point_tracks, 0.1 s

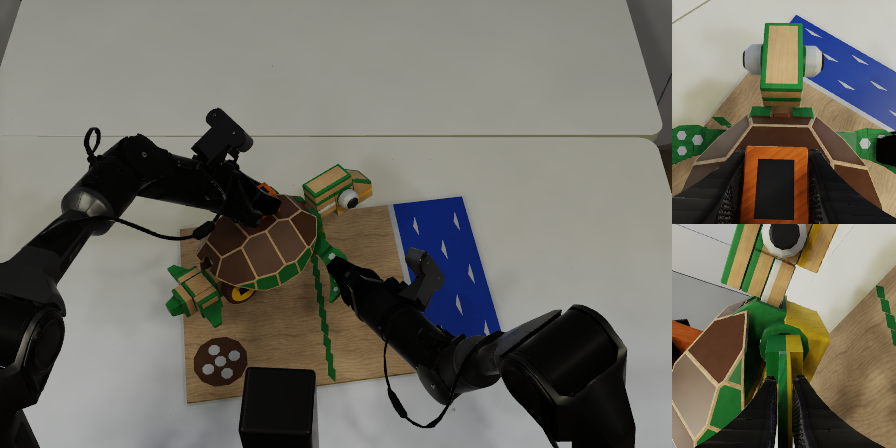R 6 60 1116, -60 -54 60, 39 45 80, 5. L -95 -35 1094, 64 13 75, 59 54 -60, 28. Camera 1082, 0 -58 -82
0: (397.7, 322.0, 1.045)
1: (337.0, 264.3, 1.106)
2: (344.3, 272.0, 1.126)
10: (194.2, 182.5, 1.003)
11: (274.0, 207.5, 1.079)
12: (254.5, 188.7, 1.108)

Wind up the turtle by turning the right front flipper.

0: (396.6, 322.0, 1.044)
1: (335.2, 267.7, 1.109)
2: (346.0, 266.8, 1.123)
10: (194.2, 182.5, 1.003)
11: (268.3, 201.9, 1.088)
12: (260.1, 194.1, 1.100)
